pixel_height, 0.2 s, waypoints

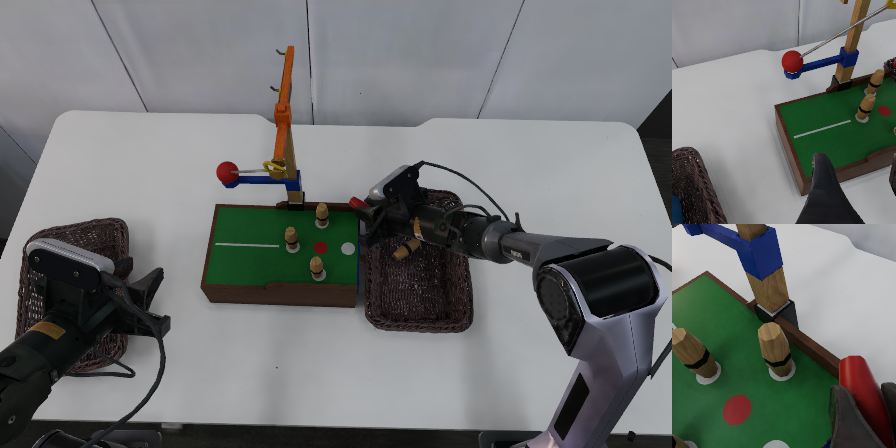R 60 745 441, -65 55 52, 69 16 70, 21. L -248 564 237, 27 53 80, 95 1 -32, 37. Camera 884, 1 88 48, 100 -1 0

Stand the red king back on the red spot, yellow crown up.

R385189155473557518479 L140273319499500501501
